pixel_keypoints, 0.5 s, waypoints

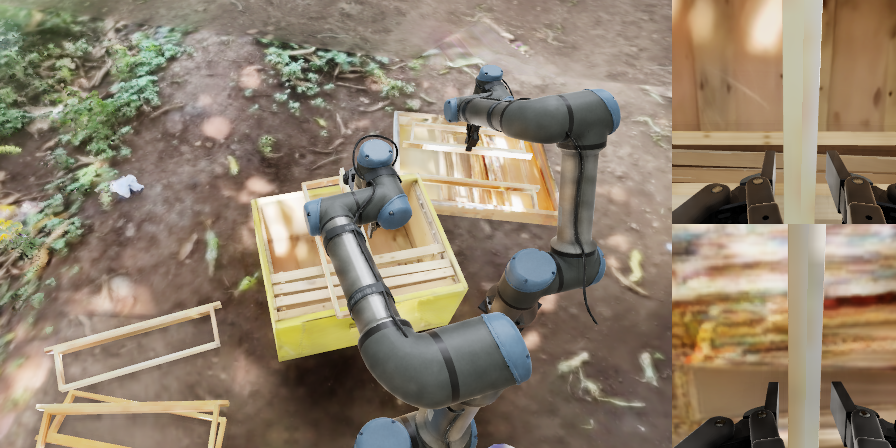R 489 -292 1868, -3 63 77, -10 77 -63, 37. L 70 28 1346, -5 58 81, 97 -16 18, 36. Camera 1349, 0 -61 -79

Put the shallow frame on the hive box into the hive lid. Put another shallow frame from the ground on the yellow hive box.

R635330437624360444630382437 L497460453508496461481510451
